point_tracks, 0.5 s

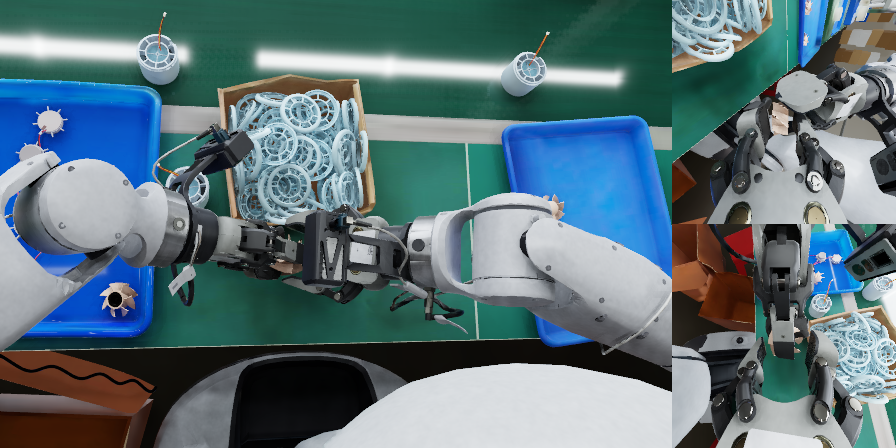R -50 34 697, -91 3 41, 6 -98 20, 56. L -52 34 698, 72 18 67, 69 -11 -71, 27. Camera 863, 19 -19 -96
0: (392.3, 252.6, 0.648)
1: (289.7, 287.7, 0.690)
2: (294.5, 221.3, 0.705)
10: (198.4, 235.9, 0.617)
11: (303.8, 252.3, 0.681)
12: (277.6, 255.5, 0.714)

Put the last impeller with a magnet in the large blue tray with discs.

0: (400.8, 253.7, 0.653)
1: (298.4, 289.2, 0.694)
2: (302.8, 222.5, 0.710)
10: (163.2, 220.3, 0.601)
11: (265.5, 239.9, 0.677)
12: (254.0, 241.6, 0.691)
